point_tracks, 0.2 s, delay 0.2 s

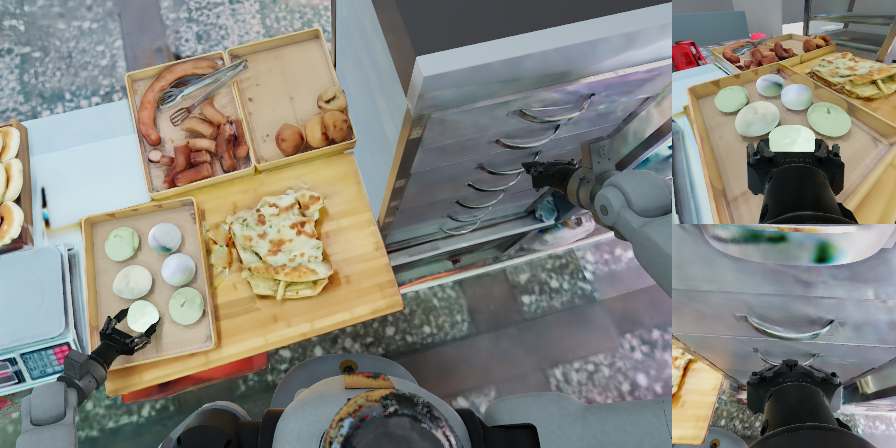R 396 -125 999, -19 -31 93, 95 -29 10, 0. L -478 224 1193, 32 -51 80, 91 39 -12, 74. Camera 1241, 0 -31 -95
0: (560.5, 177.2, 0.887)
1: (520.1, 165.9, 0.998)
2: (528.8, 163.2, 1.000)
10: (112.2, 347.4, 1.098)
11: (161.9, 320.9, 1.188)
12: (129.5, 305.3, 1.199)

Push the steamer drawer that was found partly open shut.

0: (564.0, 181.4, 0.877)
1: (513.9, 172.3, 0.986)
2: (540.1, 164.0, 0.992)
10: (112.3, 347.3, 1.098)
11: (165.2, 322.4, 1.187)
12: (126.1, 304.1, 1.201)
